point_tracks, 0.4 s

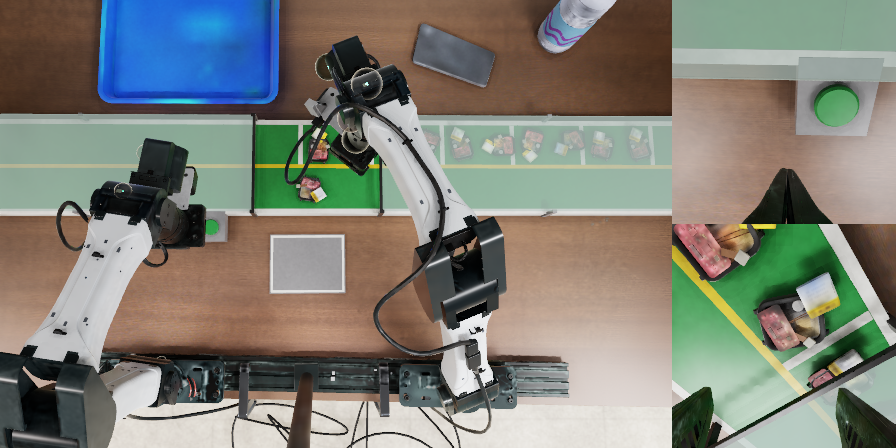R 45 -128 921, -1 14 99, 62 -78 11, 58. L -253 15 906, -3 15 99, 100 0 3, 0. Camera 998, 2 -12 -99
0: (367.0, 126.4, 0.802)
1: (348.0, 166.4, 0.916)
2: (376.3, 131.1, 0.925)
10: (163.9, 221.7, 0.788)
11: (190.6, 232.7, 0.906)
12: (178.6, 232.7, 0.906)

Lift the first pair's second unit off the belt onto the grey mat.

0: (357.2, 121.4, 0.801)
1: (332.1, 147.3, 0.918)
2: (372.4, 138.1, 0.922)
10: (164.0, 221.7, 0.788)
11: (190.7, 232.8, 0.907)
12: (178.6, 232.7, 0.906)
